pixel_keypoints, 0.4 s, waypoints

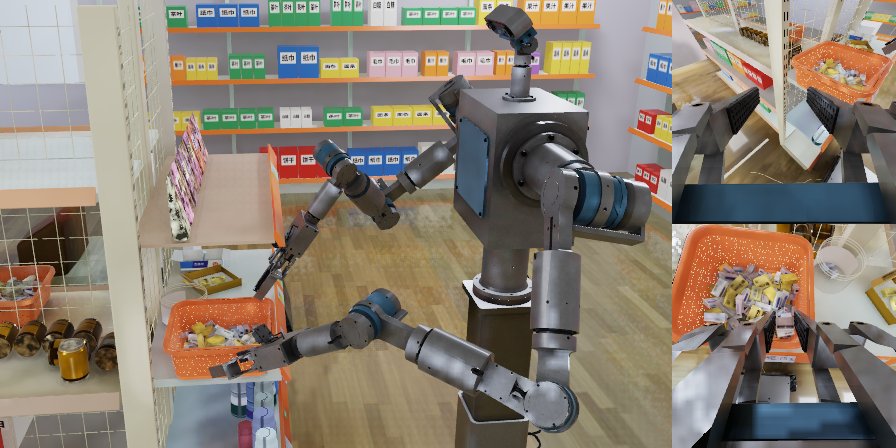R -181 159 1761, -57 78 26, -15 -41 90, 24. L -207 270 1412, -67 28 68, 63 -26 73, 62. Base. Camera 886, 0 -94 -34

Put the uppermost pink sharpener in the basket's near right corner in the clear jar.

R425532566389583547386573542 L431694500407697498378721501 B500500500
